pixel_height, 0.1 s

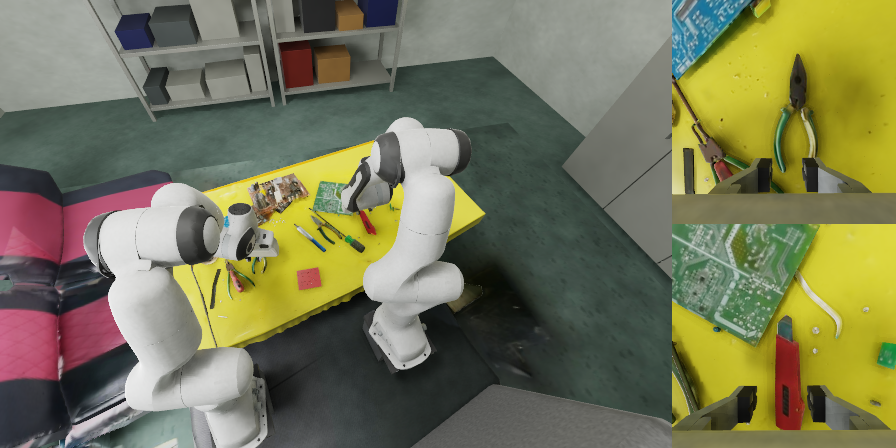R 121 983 787, 0 100 0, 94 0 33, 43. L -321 997 559, -6 100 -8, 100 6 4, 26. Camera 1056, 0 81 59, 100 0 0

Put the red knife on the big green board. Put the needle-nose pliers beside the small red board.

R364211073500500500499 L251260068505511496502
